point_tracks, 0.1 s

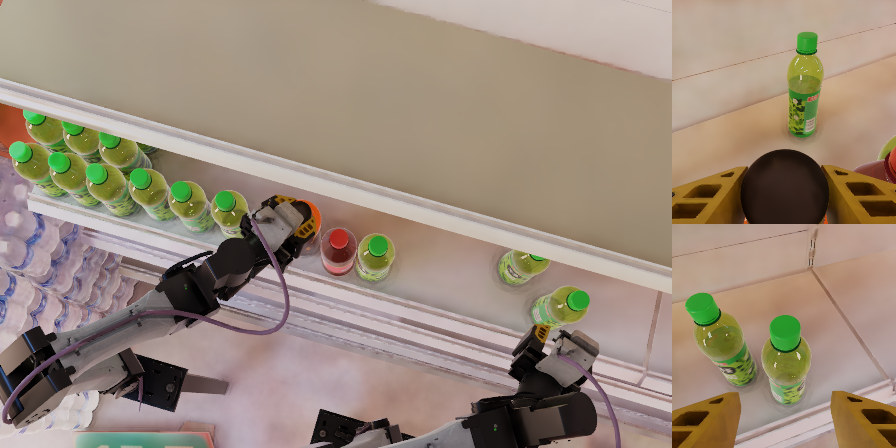R 343 182 1237, 48 -59 65, 83 55 -11, 50. L -59 -17 1317, 66 -60 45, 72 68 -15, 39. Camera 1495, 0 -22 -98
0: (535.3, 400.0, 1.159)
1: (540.9, 329.8, 1.241)
2: (580.0, 355.7, 1.233)
10: (247.3, 259.3, 1.263)
11: (312.8, 226.0, 1.312)
12: (286.9, 201.3, 1.321)

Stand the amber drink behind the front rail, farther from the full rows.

0: (535.4, 400.0, 1.159)
1: (540.8, 329.8, 1.241)
2: (580.0, 355.7, 1.233)
10: (245.7, 256.4, 1.239)
11: (303.7, 214.3, 1.291)
12: (294.8, 205.8, 1.294)
